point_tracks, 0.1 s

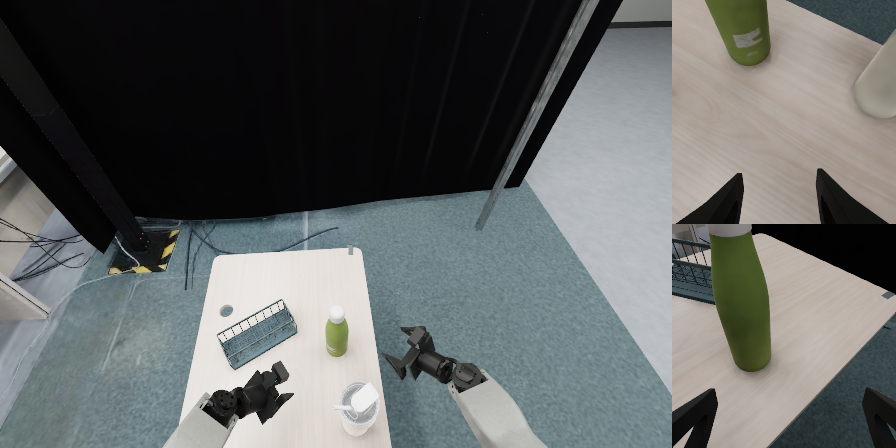R 164 329 918, -69 -19 70, 65 -59 48, 89. L -136 436 879, 56 18 81, 59 60 -54, 45. Base. Camera 1096, 0 -66 -75
0: (434.0, 364.0, 0.834)
1: (383.7, 358.4, 0.891)
2: (406.1, 328.3, 0.944)
10: (249.8, 400.1, 0.782)
11: (291.1, 399.5, 0.861)
12: (278.6, 378.2, 0.896)
base: (0.000, 0.000, 0.000)

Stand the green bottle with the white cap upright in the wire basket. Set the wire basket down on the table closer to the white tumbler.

0: (429.8, 365.2, 0.851)
1: (379.7, 362.8, 0.899)
2: (399.2, 330.9, 0.956)
10: (244.8, 389.9, 0.789)
11: (285.0, 391.8, 0.870)
12: (273.1, 370.9, 0.905)
